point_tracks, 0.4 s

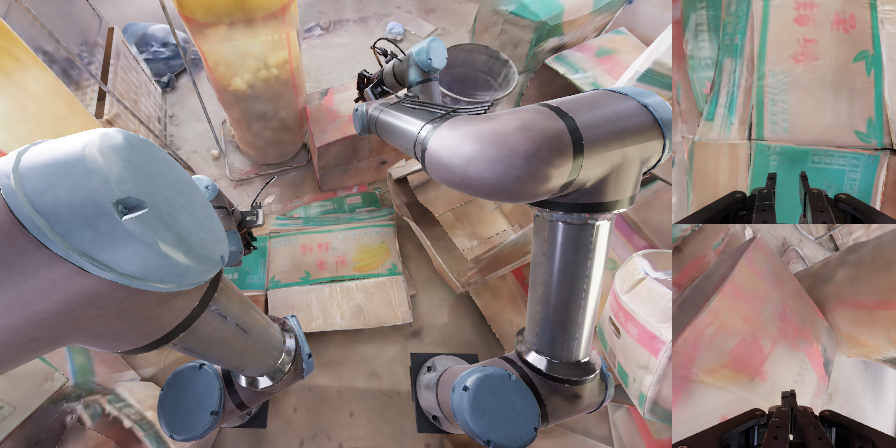R 74 -408 891, -47 -8 88, -55 -75 -37, 0. L -260 61 846, 9 42 90, 10 90 -43, 25. Camera 941, -2 -43 -90
0: (381.5, 85.3, 0.785)
1: (360.3, 101.5, 0.895)
2: (357.0, 95.7, 0.887)
10: (235.7, 228.0, 0.738)
11: (251.8, 250.5, 0.837)
12: (252.2, 237.1, 0.856)

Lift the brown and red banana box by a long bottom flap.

0: (375.8, 94.1, 0.798)
1: (355.4, 108.8, 0.907)
2: (352.2, 103.3, 0.899)
10: (240.9, 192.0, 0.740)
11: (272.5, 220.1, 0.824)
12: (266.6, 192.1, 0.864)
